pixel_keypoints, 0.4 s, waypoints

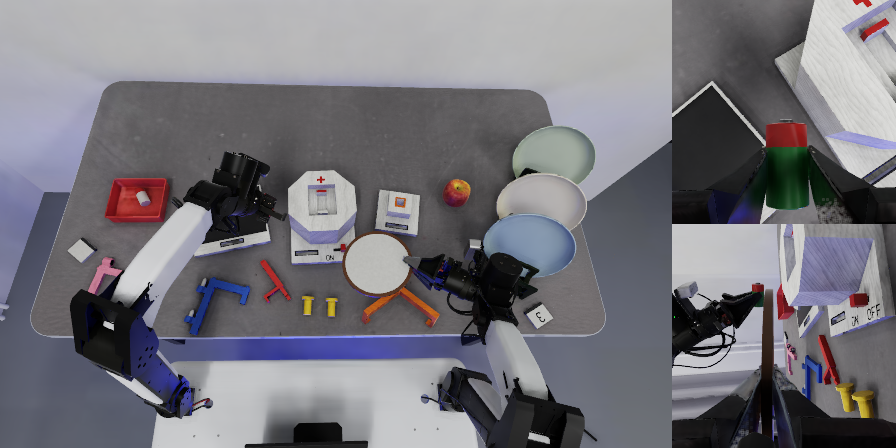R 154 79 828, -89 -37 29, 9 46 88, 6. L -166 -47 888, 19 -3 98, 89 43 -16, 24. Camera 942, 3 -41 -91

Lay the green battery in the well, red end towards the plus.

R627590500573553503572558497 L471459534479457536471457528
